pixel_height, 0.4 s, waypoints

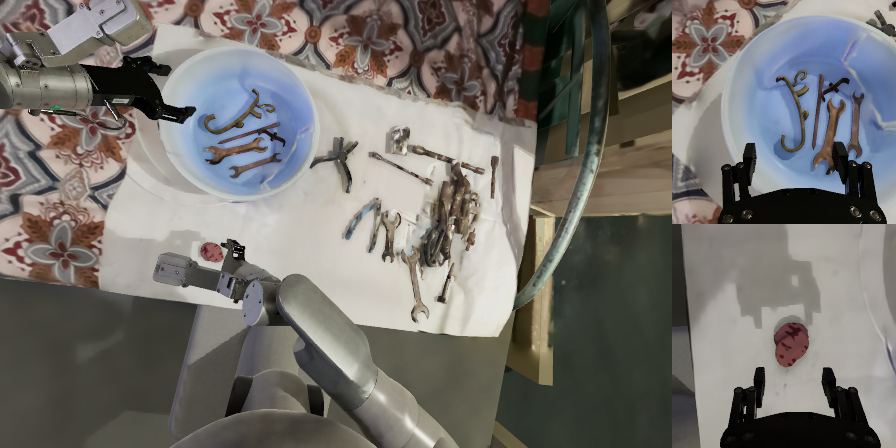R -105 646 -60, -45 88 17, 27 -5 96, 53. L -164 521 232, 57 74 35, 53 0 -85, 69. Camera 713, 21 98 2, 98 -21 0

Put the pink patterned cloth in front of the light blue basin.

R231263092503500503501 L174091191500500500501
